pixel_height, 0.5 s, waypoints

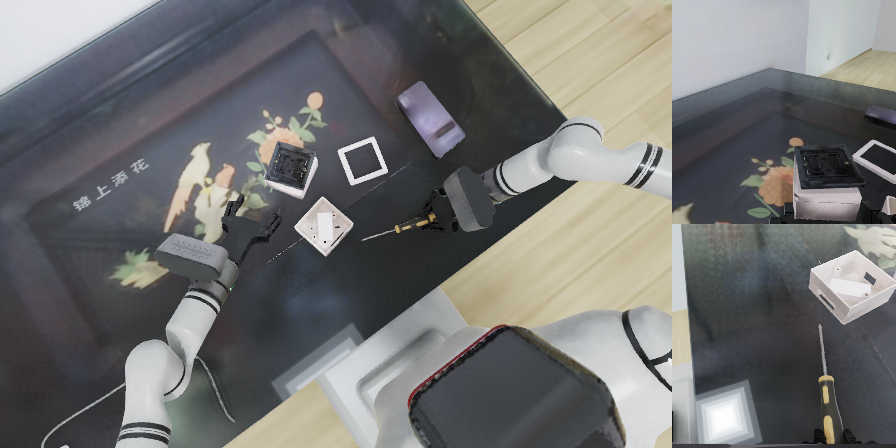R 186 818 165, -45 88 -15, -31 0 95, 17. L -147 745 173, 27 50 82, 95 0 -31, 65. Camera 841, 0 98 19, 100 0 0

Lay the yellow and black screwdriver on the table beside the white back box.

R428219034500500500483 L258208095500500500501
